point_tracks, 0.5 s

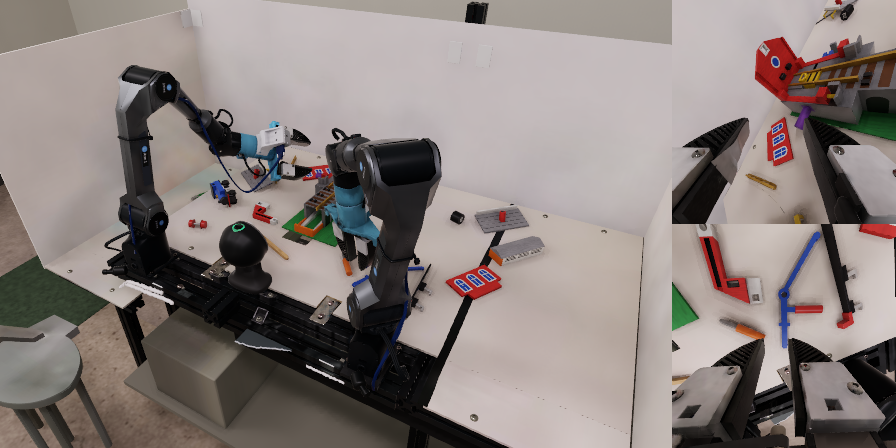R 46 76 1003, 11 81 58, 62 40 -67, 30. L -83 -185 1304, 86 9 50, 6 96 -27, 69. Camera 840, 0 -82 -57
0: (352.6, 213.2, 0.933)
1: (350.0, 254.4, 1.020)
2: (365.4, 265.1, 0.986)
10: (265.3, 149.4, 1.243)
11: (306.6, 171.8, 1.292)
12: (305.4, 142.0, 1.315)

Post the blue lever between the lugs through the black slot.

0: (353.4, 216.2, 0.927)
1: (351.0, 258.7, 1.011)
2: (366.1, 269.2, 0.976)
10: (265.3, 149.3, 1.243)
11: (306.6, 171.9, 1.292)
12: (305.4, 141.9, 1.316)
